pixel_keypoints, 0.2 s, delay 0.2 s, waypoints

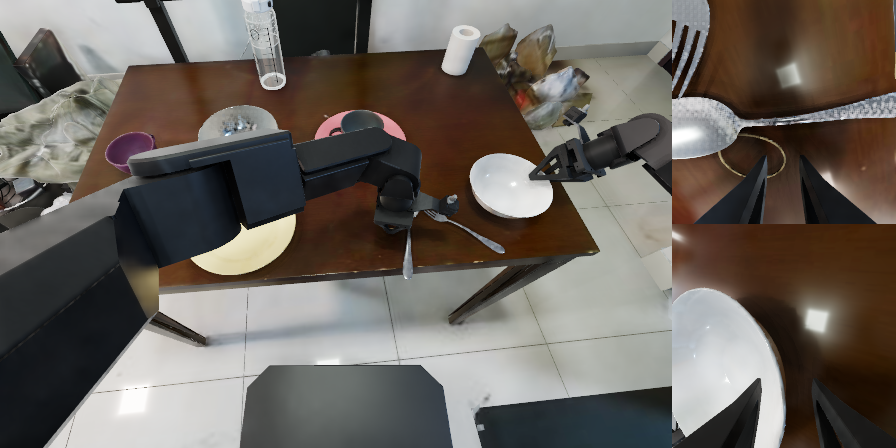R 436 -102 637, -50 28 82, 85 2 52, 39. L 114 1 611, 7 51 86, -21 85 -49, 25. Base. Camera 548, 0 -50 -87

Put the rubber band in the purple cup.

R770389503693427500707431505 L561448503553518498556487504
